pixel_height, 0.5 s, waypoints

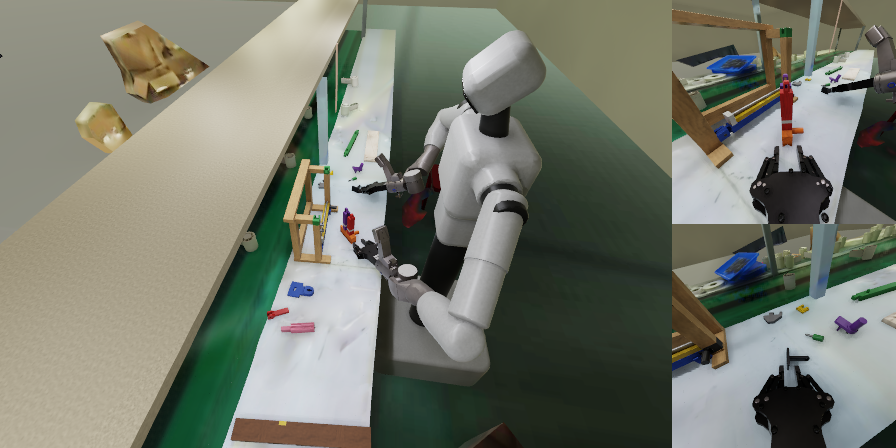R 122 881 1096, -77 49 40, 53 16 83, 19. L 90 872 759, -49 26 83, 86 0 51, 31. Camera 906, 0 71 70, 100 0 0

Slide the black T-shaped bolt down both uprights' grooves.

R360190020500500500497 L359244034500500500501
